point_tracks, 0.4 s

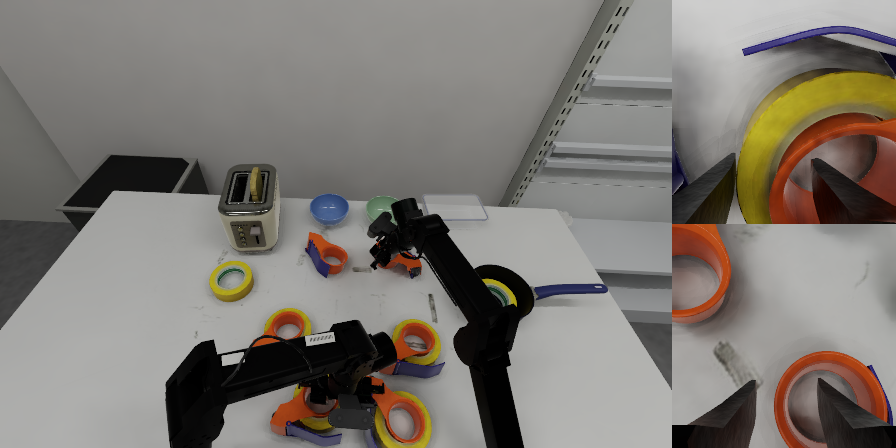R 124 77 936, -35 25 90, 66 -62 43, 37. L 5 383 696, -8 77 63, -99 -10 -1, 44. Camera 802, 2 -70 -72
0: (400.7, 242.0, 0.828)
1: (372.7, 256.8, 0.924)
2: (384.4, 244.1, 0.948)
10: (343.9, 375.1, 0.620)
11: (323.8, 400.1, 0.696)
12: (353.3, 402.9, 0.696)

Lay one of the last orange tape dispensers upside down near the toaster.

0: (400.6, 250.3, 0.857)
1: (372.8, 265.7, 0.949)
2: (383.0, 252.8, 0.976)
10: (340.4, 353.0, 0.600)
11: (324.5, 386.4, 0.670)
12: (355.4, 385.8, 0.671)
